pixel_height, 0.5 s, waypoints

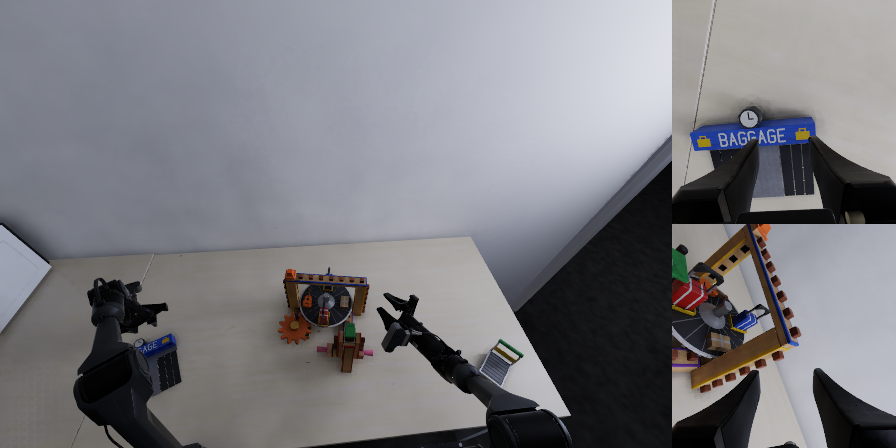R 161 761 407, -57 18 80, 31 -85 41, 45. L -560 848 374, -10 99 9, 90 5 44, 44. Camera 971, 2 72 69, 100 -2 0

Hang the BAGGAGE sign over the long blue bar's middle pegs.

R385304210500500500500 L133340071499492493501
